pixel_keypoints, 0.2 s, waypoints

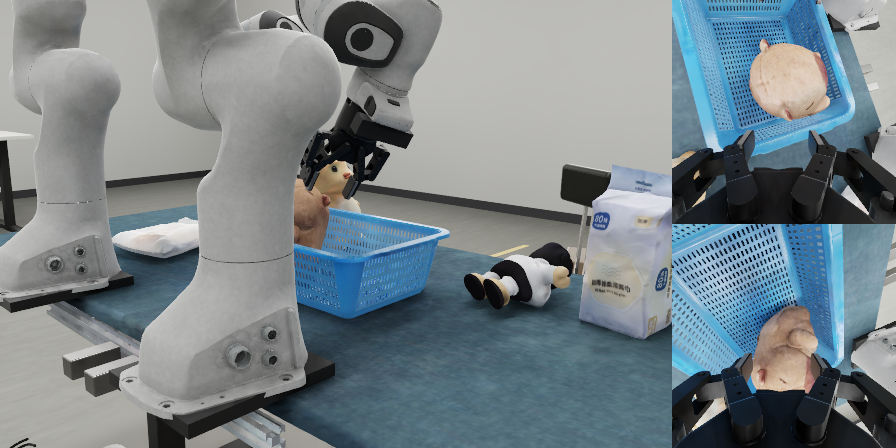R -11 -62 1046, -41 79 45, -86 -18 -48, 64. L -92 -91 1213, -7 96 -28, -84 -21 -51, 59. Camera 342, 0 -98 -21

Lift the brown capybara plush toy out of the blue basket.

R522351504514453504467436502 L457340491434419490471432489
